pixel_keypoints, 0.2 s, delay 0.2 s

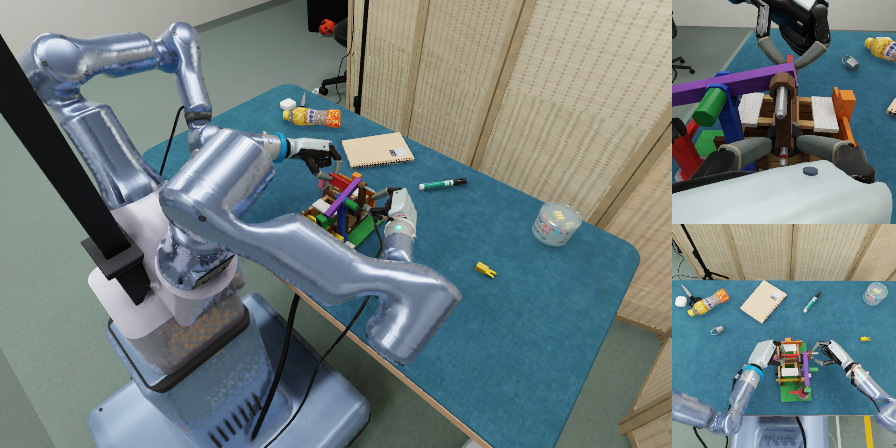R 81 -51 916, -76 -17 63, 59 -59 55, 21, tips -6 74 133, -4 119 139, -12 86 85, -30 85 81, -49 91 78. L -6 -113 955, 56 82 11, 65 -52 56, 6, tips -8 79 131, -6 112 138, 5 86 86, 23 87 81, 41 93 79. Camera 780, 0 -68 -73

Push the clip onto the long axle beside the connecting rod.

R578479499528478498539461502t500501500i500499500m500500500 L470372500500430498495435502t500500500i500500500r500500500
